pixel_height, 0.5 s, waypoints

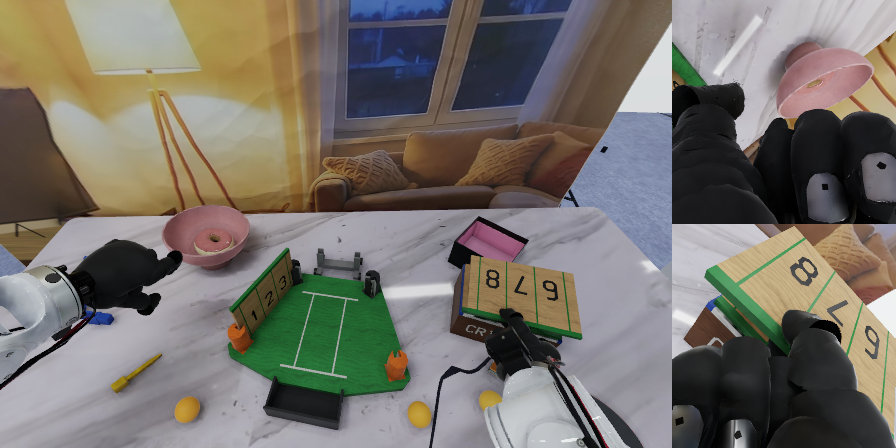R 288 481 269, 7 -7 100, -9 -99 -6, 4, tips -46 -122 187, -37 -133 191, -50 -116 104, -25 -109 113, -14 -106 107. L -303 424 300, 14 96 26, 11 -28 95, 32, tips -23 117 209, -10 147 209, -23 116 122, -2 109 119, 11 106 111. Camera 619, -1 69 72, 100 2 0

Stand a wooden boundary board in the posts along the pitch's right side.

R523253245533487442496t500500500i500500500 L159284195500500500502t501500500i500499500
